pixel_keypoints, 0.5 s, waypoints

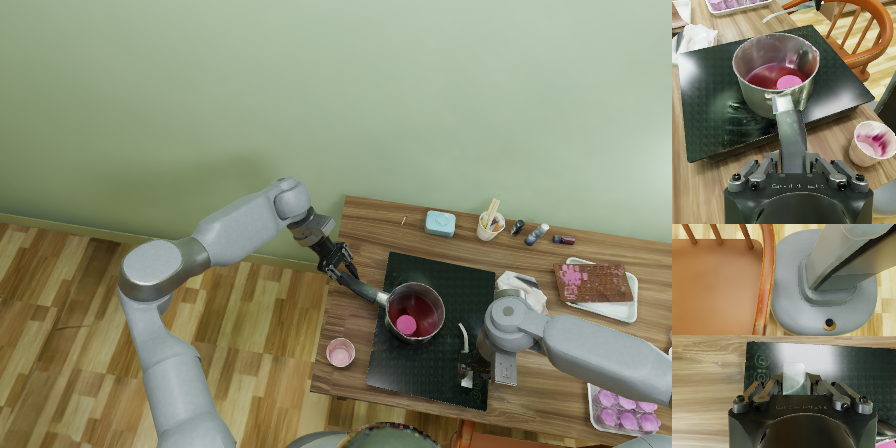R 299 356 1088, -8 60 79, -99 -17 3, 26. L 45 149 1209, 53 68 51, -56 73 -39, 31. Camera 1288, 1 -47 -88

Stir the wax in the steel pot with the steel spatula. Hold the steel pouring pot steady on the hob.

R642702492600721483592699478 L492542500513597501522578499
